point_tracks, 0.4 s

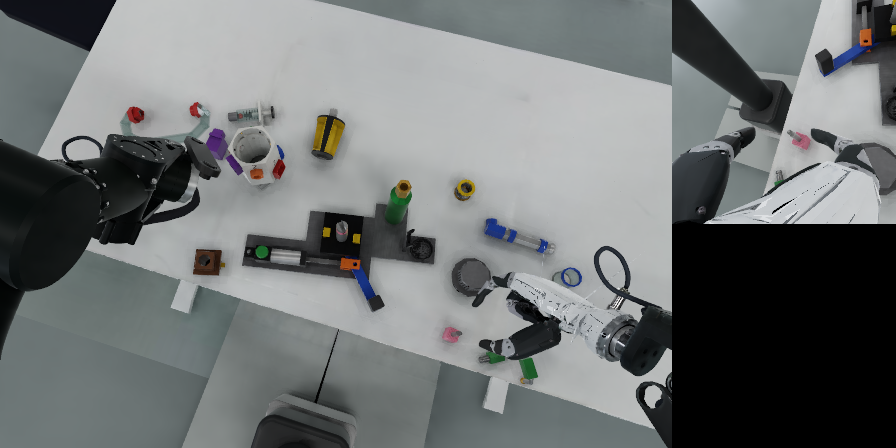R 194 130 615, -67 44 60, -1 -81 58, 49, tips 0 94 197, -1 171 206, -11 117 143, -31 122 144, -48 129 144. L -304 -57 763, 17 -8 98, -98 -7 16, 18, tips 26 106 197, 28 157 205, 31 119 145, 50 121 142, 66 128 140. Camera 760, -2 -27 -96
0: (569.1, 290.3, 0.542)
1: (486.6, 346.6, 0.595)
2: (476.9, 298.2, 0.635)
3: (0.000, 0.094, 0.197)
4: (-0.001, 0.171, 0.206)
5: (-0.011, 0.117, 0.143)
6: (-0.031, 0.122, 0.144)
7: (-0.048, 0.129, 0.144)
10: (104.7, 190.9, 0.645)
11: (141.9, 189.2, 0.766)
12: (163.0, 190.5, 0.760)
13: (0.026, 0.106, 0.197)
14: (0.028, 0.157, 0.205)
15: (0.031, 0.119, 0.145)
16: (0.050, 0.121, 0.142)
17: (0.066, 0.128, 0.140)

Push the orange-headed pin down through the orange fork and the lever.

0: (568.9, 290.3, 0.542)
1: (486.9, 348.9, 0.593)
2: (476.4, 296.3, 0.636)
3: (0.000, 0.095, 0.197)
10: (106.2, 194.0, 0.641)
11: (150.1, 193.3, 0.761)
12: (161.2, 193.5, 0.757)
16: (0.049, 0.121, 0.142)
